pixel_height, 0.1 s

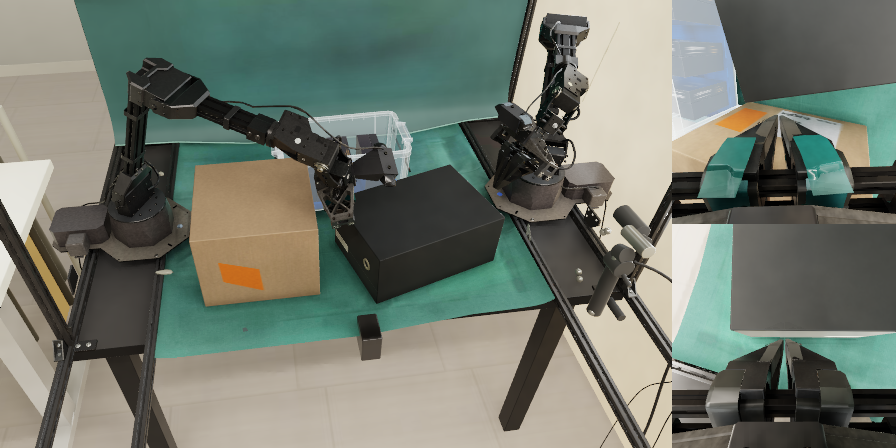R 346 736 934, -52 82 -24, -43 -1 90, 0. L 5 742 866, 11 90 43, 20 40 -89, 0. Camera 909, 0 68 74, 100 0 0

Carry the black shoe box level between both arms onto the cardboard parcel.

R499182172 L339205165500500500500
